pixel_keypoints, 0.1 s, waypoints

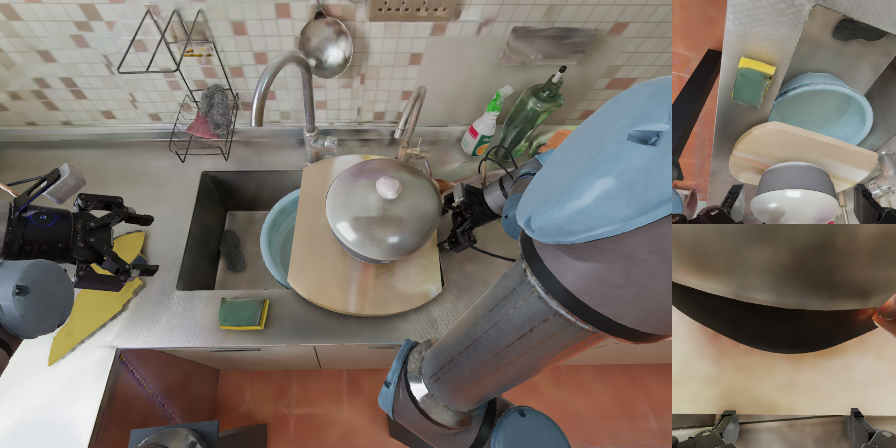R 257 18 838, -48 40 78, 7 -87 48, 86. L -294 33 533, 66 14 74, -33 -83 45, 88. Camera 748, 1 -48 -88

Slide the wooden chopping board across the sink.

R646490478604542481603490476 L227518500318490500323575499
